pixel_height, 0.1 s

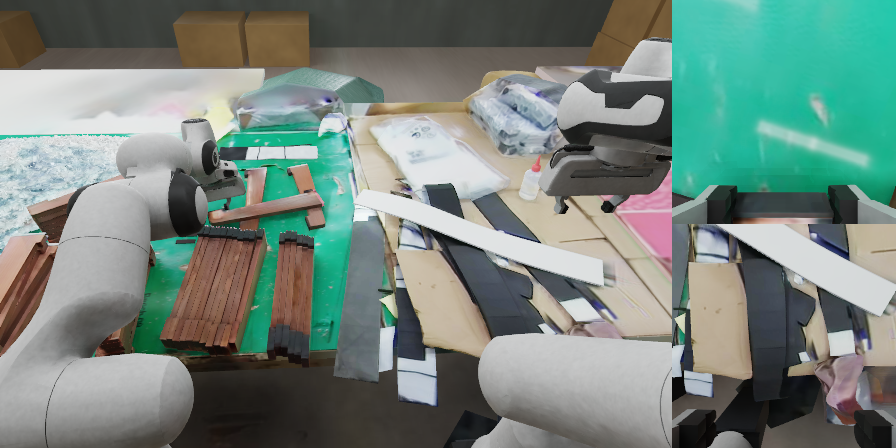R 464 434 565, -1 100 -3, 100 2 7, 78. L -366 762 961, 4 99 -11, 93 0 37, 52. Camera 800, 1 65 76, 100 -1 0

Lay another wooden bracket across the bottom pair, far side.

L216208041499500499489
